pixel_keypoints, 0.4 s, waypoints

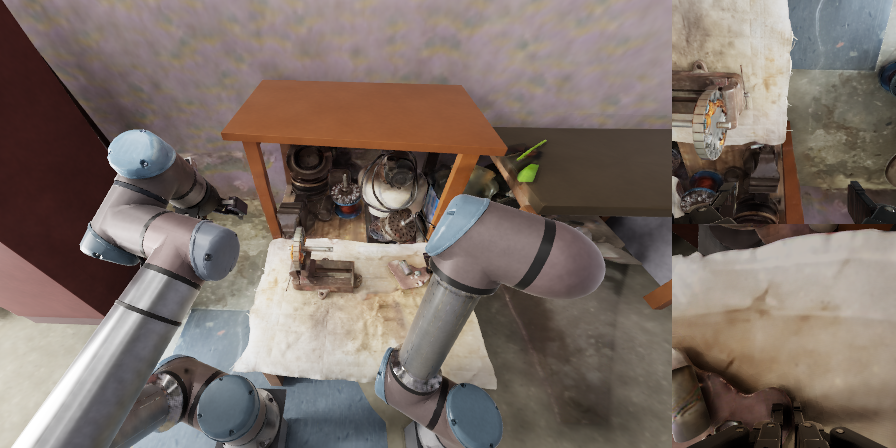R 373 180 1049, -21 68 70, 98 17 13, 10. L -289 -22 687, 0 26 97, -100 -1 1, 88. Camera 895, -1 -70 -71

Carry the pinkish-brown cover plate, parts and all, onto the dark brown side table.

R604533516586562509595563515
